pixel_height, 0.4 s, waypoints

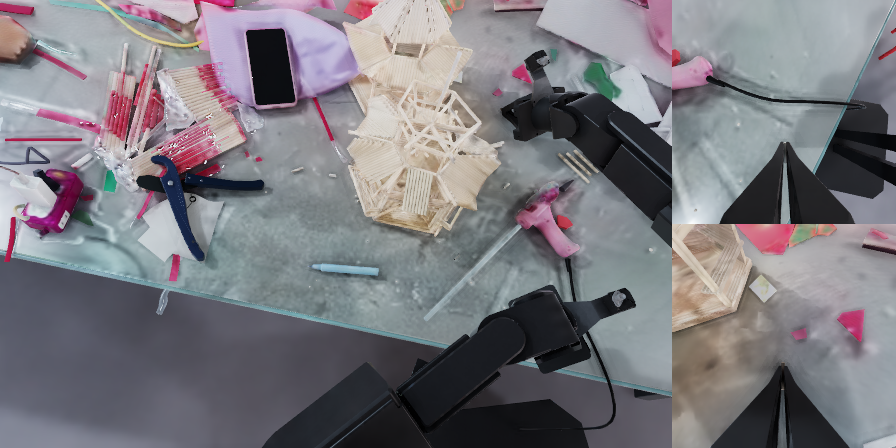R 362 684 570, -33 71 62, 88 0 47, 3. L 357 672 153, 51 84 16, 31 0 -95, 3. Camera 699, 5 90 43, 100 -5 0

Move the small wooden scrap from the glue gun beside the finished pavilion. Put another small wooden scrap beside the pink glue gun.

R508109017501500500497 L547331017500499501497
